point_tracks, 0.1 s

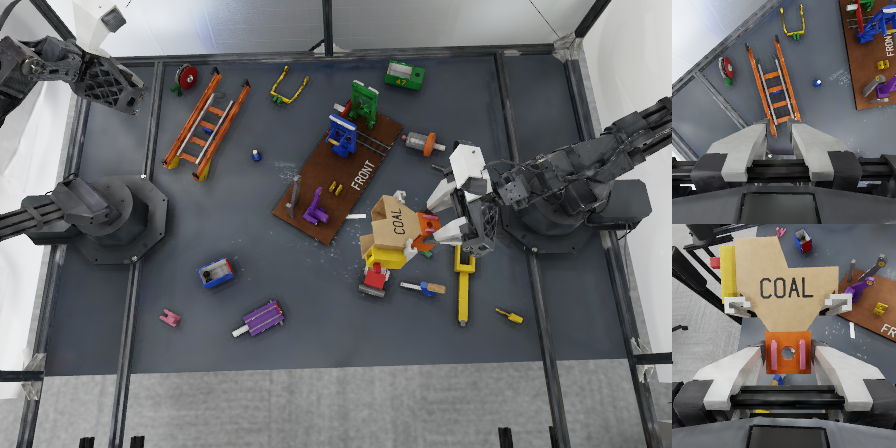R 156 6 763, -77 39 51, -9 -85 51, 44. L -345 -237 782, 34 -11 93, 77 61 -21, 19. Camera 968, -1 -30 -95
0: (495.9, 197.9, 0.702)
1: (432.1, 244.1, 0.747)
2: (424.9, 211.5, 0.780)
10: (75.3, 73.3, 0.670)
11: (143.9, 93.3, 0.778)
12: (128.6, 80.9, 0.786)

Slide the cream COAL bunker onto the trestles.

0: (496.1, 198.1, 0.702)
1: (429.8, 232.8, 0.758)
2: (427.5, 222.6, 0.768)
10: (75.2, 73.4, 0.670)
11: (144.5, 94.0, 0.778)
12: (127.8, 80.5, 0.787)
